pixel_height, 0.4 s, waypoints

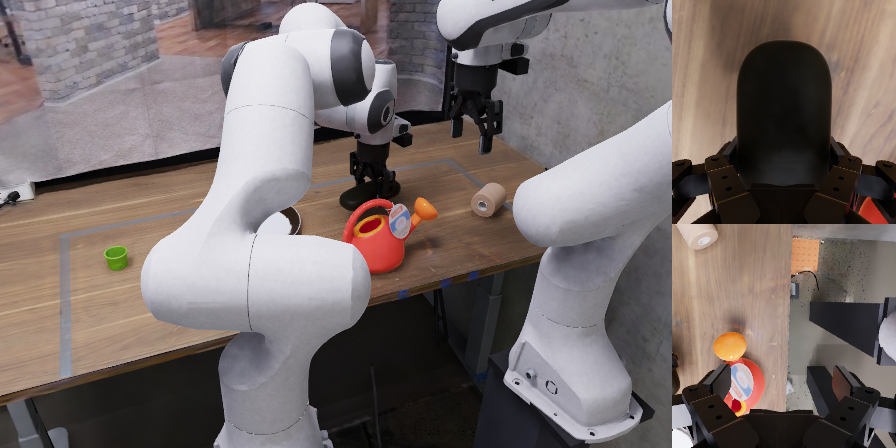R 258 469 1037, 4 100 -3, 40 -5 -92, 85. L 90 705 1246, -1 100 3, 61 3 -80, 65. Camera 760, 1 53 85, 100 -1 0

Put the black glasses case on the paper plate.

R484150213534467469500 L298191081496531499460
